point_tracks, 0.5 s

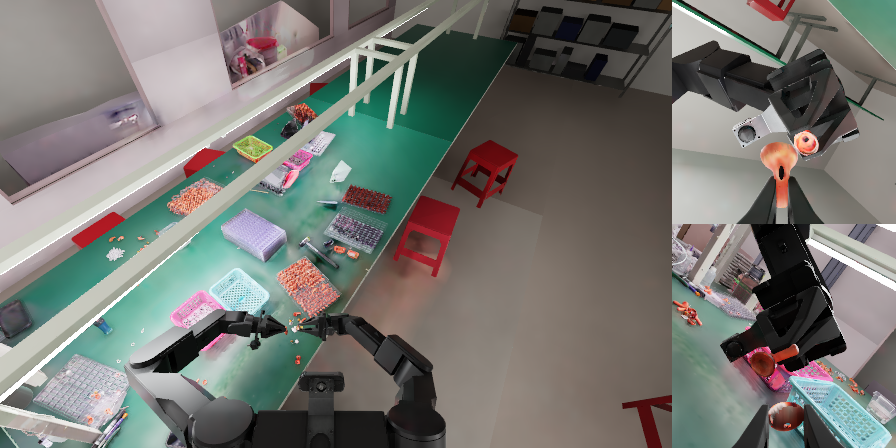R -132 386 1132, -96 -1 -27, -1 -99 10, 17. L -194 383 1108, 97 19 15, -8 -36 93, 5. Camera 1215, 1 -66 -75
0: (331.7, 324.8, 1.165)
1: (300.7, 332.3, 1.131)
2: (300.7, 322.1, 1.134)
10: (249.7, 324.2, 1.089)
11: (283.2, 326.5, 1.119)
12: (282.6, 331.2, 1.096)

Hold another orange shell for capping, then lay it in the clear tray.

0: (329.5, 325.5, 1.161)
1: (298.5, 333.1, 1.126)
2: (298.3, 324.0, 1.129)
10: (250.5, 322.7, 1.089)
11: (284.0, 325.1, 1.117)
12: (283.5, 329.0, 1.098)
